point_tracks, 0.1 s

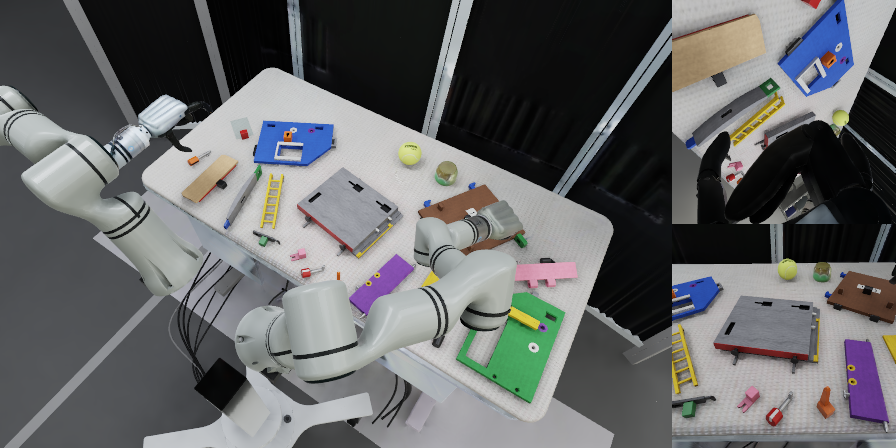R 354 0 1067, -24 -1 97, 87 -44 21, 34, tips -17 95 113, -33 123 135, -29 87 77, -41 86 60, -60 81 54. L -350 -238 1103, 70 33 64, 50 -86 -10, 102, tips 24 68 134, 41 158 139, 36 84 80, 48 85 63, 64 81 53. Camera 976, 0 -55 -83
0: (510.6, 224.8, 0.951)
1: (470.9, 228.8, 1.062)
2: (488.5, 219.2, 1.073)
3: (-0.017, 0.095, 0.113)
4: (-0.033, 0.123, 0.135)
5: (-0.029, 0.087, 0.077)
6: (-0.041, 0.086, 0.060)
7: (-0.060, 0.081, 0.054)
10: (152.8, 106.5, 1.027)
11: (209.7, 109.0, 1.097)
12: (187.3, 151.3, 1.109)
13: (0.024, 0.068, 0.134)
14: (0.041, 0.158, 0.139)
15: (0.036, 0.084, 0.080)
16: (0.048, 0.085, 0.063)
17: (0.064, 0.081, 0.053)

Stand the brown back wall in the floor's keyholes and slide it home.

0: (507.0, 216.9, 0.971)
1: (467.6, 220.7, 1.081)
2: (484.6, 212.5, 1.093)
3: (-0.017, 0.094, 0.113)
